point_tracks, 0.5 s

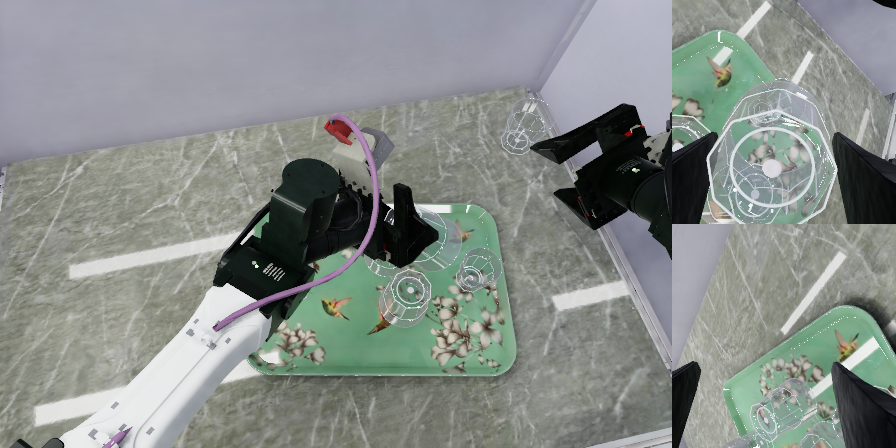R 314 -80 615, -10 -46 88, 58 70 43, 86. L 103 -2 584, 83 -31 47, 55 33 -76, 70. Camera 743, 1 -42 -91
0: (611.7, 203.3, 0.509)
1: (541.7, 139.5, 0.592)
2: (568.2, 195.1, 0.638)
10: (338.7, 252.8, 0.528)
11: (435.9, 234.5, 0.550)
12: (390.0, 212.5, 0.619)

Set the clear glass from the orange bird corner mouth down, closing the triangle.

0: (576.8, 169.2, 0.651)
1: (522.2, 124.5, 0.738)
2: (580.7, 136.0, 0.745)
10: (281.5, 255.5, 0.525)
11: (355.4, 271.0, 0.599)
12: (340.8, 242.0, 0.622)
